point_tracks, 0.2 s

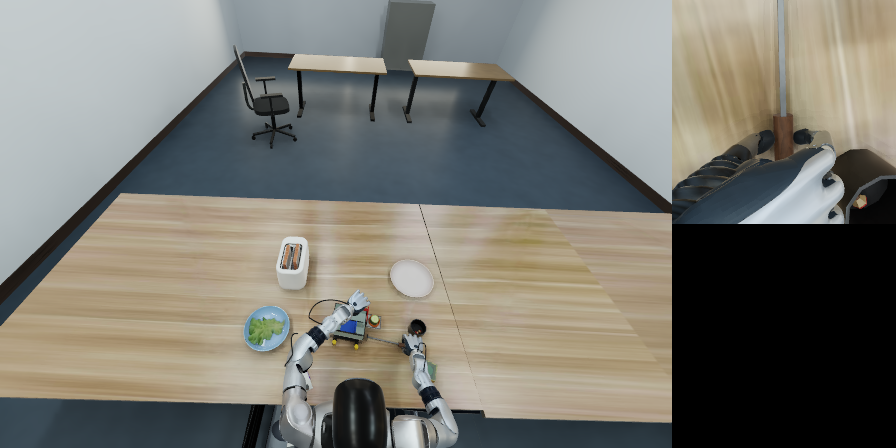R 287 517 1078, -23 58 79, 23 -75 62, 17, tips 5 82 132, 6 112 133, -5 80 89, -20 82 88, -33 86 82. L 108 345 1050, 16 53 83, 72 -64 27, 15, tips -2 84 129, -4 113 130, 7 81 87, 20 83 85, 34 87 79. Camera 1147, 3 -68 -74
0: (416.9, 339.2, 0.984)
1: (403.1, 349.9, 1.067)
2: (403.6, 340.9, 1.089)
3: (0.005, 0.082, 0.132)
4: (0.006, 0.112, 0.133)
5: (-0.005, 0.080, 0.089)
6: (-0.020, 0.082, 0.088)
7: (-0.033, 0.086, 0.082)
10: (359.7, 299.0, 0.950)
11: (365.0, 304.1, 1.054)
12: (359.3, 310.2, 1.045)
13: (-0.002, 0.084, 0.129)
14: (-0.004, 0.113, 0.130)
15: (0.007, 0.081, 0.087)
16: (0.020, 0.083, 0.085)
17: (0.034, 0.087, 0.079)

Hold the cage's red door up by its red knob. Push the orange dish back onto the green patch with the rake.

0: (420.9, 337.2, 0.957)
1: (407.1, 346.0, 1.046)
2: (407.3, 341.0, 1.058)
10: (359.8, 296.4, 0.937)
11: (364.1, 303.4, 1.039)
12: (360.7, 307.0, 1.033)
